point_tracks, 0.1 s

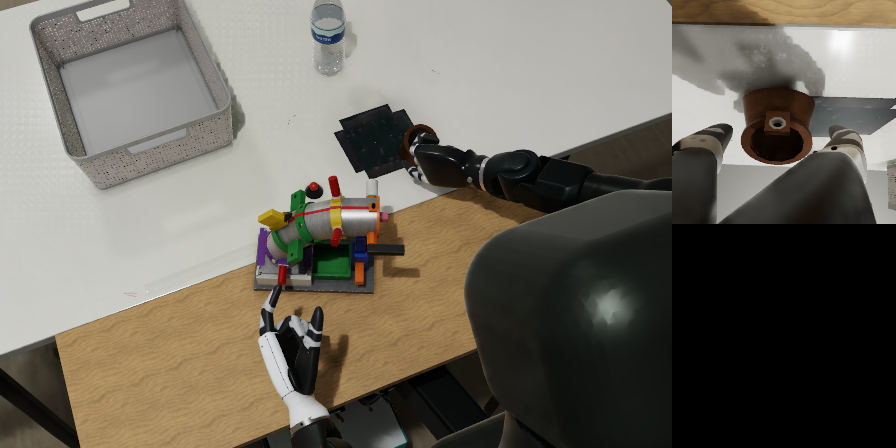R 159 -125 1283, -24 -29 93, -93 34 -14, 70, tips -18 27 218, -12 110 212, -21 60 145, -42 70 137, -64 81 133. L -53 103 985, 11 -96 -27, -66 -27 70, 79, tips 21 65 187, 14 161 182, 26 99 132, 45 106 120, 66 117 112. Camera 1107, 0 -48 -88
0: (450.3, 169.3, 1.172)
1: (446.8, 146.7, 1.289)
2: (401.3, 163.0, 1.277)
3: (-0.018, 0.027, 0.218)
4: (-0.012, 0.110, 0.212)
5: (-0.021, 0.060, 0.145)
6: (-0.042, 0.070, 0.137)
7: (-0.064, 0.081, 0.133)
10: (290.0, 376.6, 1.017)
11: (276.7, 286.8, 1.020)
12: (320.9, 311.5, 0.951)
13: (0.021, 0.065, 0.187)
14: (0.014, 0.161, 0.182)
15: (0.026, 0.099, 0.132)
16: (0.045, 0.106, 0.120)
17: (0.066, 0.117, 0.112)

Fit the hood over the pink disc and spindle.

0: (450.7, 169.1, 1.172)
1: (449.3, 146.2, 1.290)
2: (399.7, 163.4, 1.277)
10: (301.3, 380.9, 1.016)
11: (289.5, 289.6, 1.024)
12: (327.1, 318.8, 0.939)
